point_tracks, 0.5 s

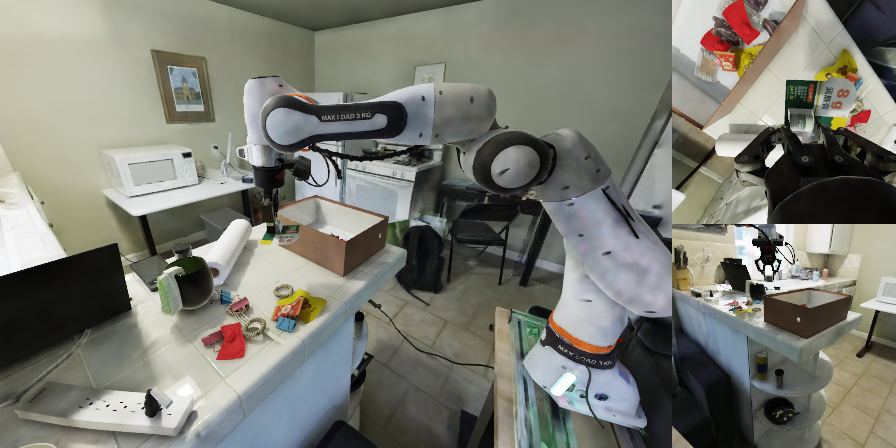R -169 4 702, -6 89 44, 7 45 -89, 40. Camera 471, 2 -91 -42
0: (269.8, 182.2, 0.649)
1: (273.9, 220.8, 0.729)
2: (270.6, 231.0, 0.676)

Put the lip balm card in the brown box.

0: (289.0, 166.9, 0.713)
1: (290.6, 207.0, 0.772)
2: (289.0, 209.5, 0.754)
